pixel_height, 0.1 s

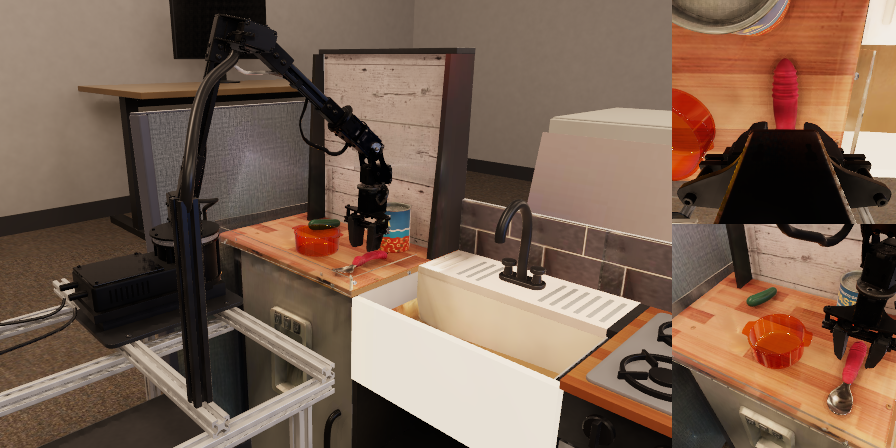R 50 303 899, -4 100 -2, 69 2 -72, 33. Camera 346, 0 29 96, 100 0 0

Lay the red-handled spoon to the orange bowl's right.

R368211097501500496501
